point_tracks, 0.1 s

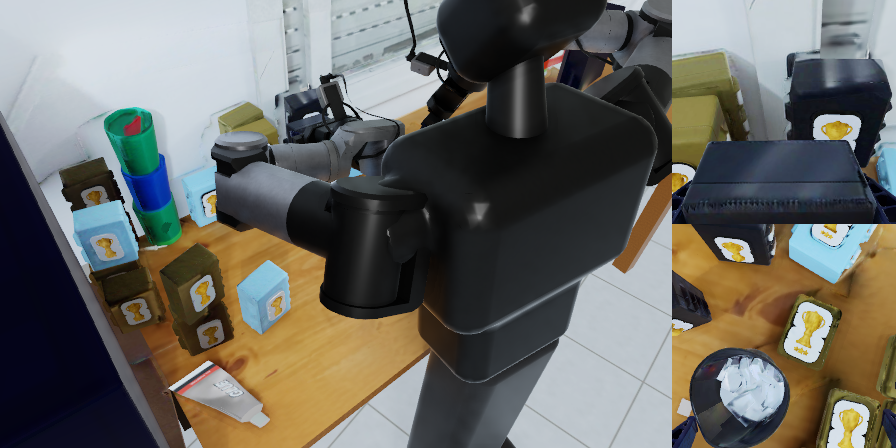R 198 -212 1205, -40 42 81, 54 -61 58, 103. L -52 -207 1194, -49 -36 79, 86 -35 38, 90. Camera 992, 0 -68 -73
0: (460.5, 91.0, 1.107)
1: (415.1, 140.5, 1.169)
2: (440.4, 111.1, 1.241)
10: (339.6, 140.3, 1.099)
11: (333.7, 119.6, 1.215)
12: (288.5, 134.1, 1.174)

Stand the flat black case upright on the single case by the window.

0: (460.5, 91.0, 1.107)
1: (415.1, 140.4, 1.169)
2: (440.4, 111.1, 1.241)
10: (351.9, 138.0, 1.147)
11: (337.2, 111.4, 1.243)
12: (309.5, 121.0, 1.219)
